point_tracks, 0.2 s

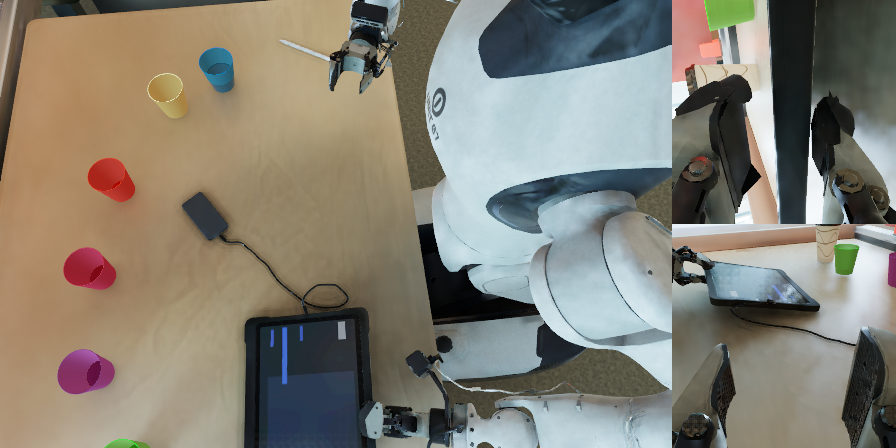R 20 -276 948, -28 81 -52, -96 -27 9, 56. L 57 351 860, -95 1 30, 28 33 90, 28. Camera 993, 0 -35 -94
0: (361.0, 48.4, 1.011)
1: (364.4, 90.1, 0.944)
2: (327.8, 81.0, 0.952)
10: (435.4, 425.7, 0.824)
11: (370.7, 417.7, 0.881)
12: (364.7, 418.8, 0.838)

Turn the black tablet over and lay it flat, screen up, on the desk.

0: (361.0, 48.4, 1.011)
1: (364.5, 90.1, 0.944)
2: (327.7, 80.9, 0.952)
10: (432.0, 424.2, 0.826)
11: (372.2, 416.2, 0.899)
12: (361.9, 416.2, 0.852)
